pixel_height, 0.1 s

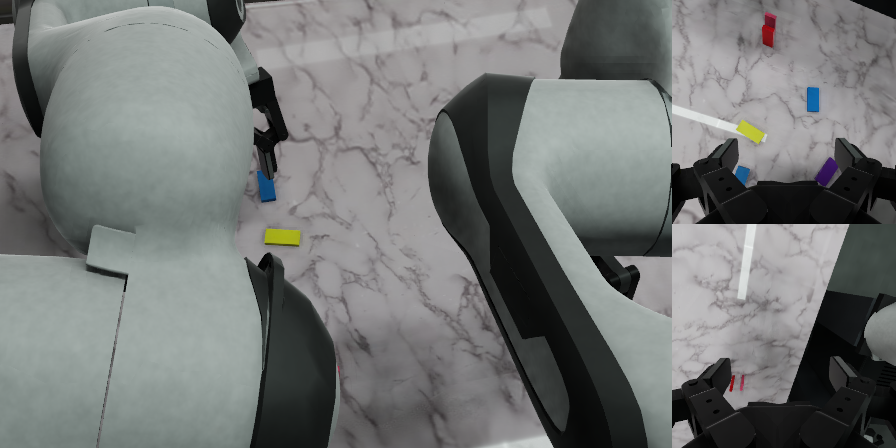R 183 667 263, 0 98 -18, 39 -17 -91, 85. L -117 814 428, 11 90 -43, -88 -11 -46, 85. Camera 945, 0 91 43, 100 0 0

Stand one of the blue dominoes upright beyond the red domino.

R592298294513527497500 L254158075495526491500
